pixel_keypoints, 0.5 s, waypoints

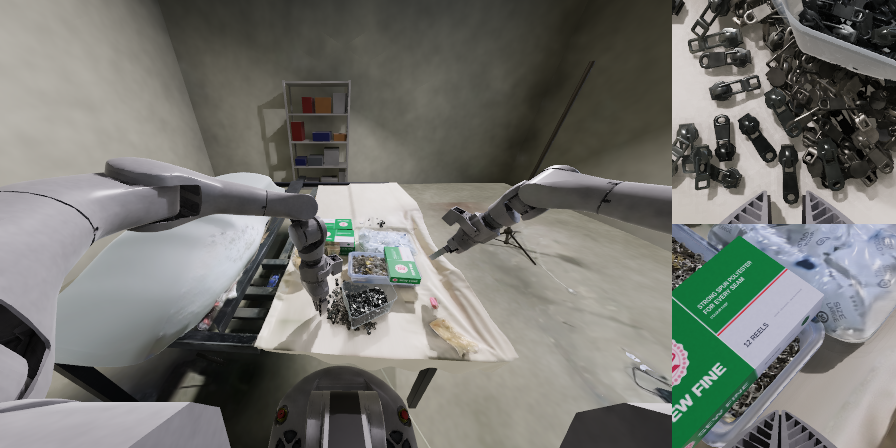R 378 128 732, -29 56 77, 81 -29 51, 0. L -56 304 665, 4 85 53, 59 40 -70, 18. Base. Camera 621, 0 -87 -50

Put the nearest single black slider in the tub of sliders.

R620526500 L481597508488638502481622513 B500500500
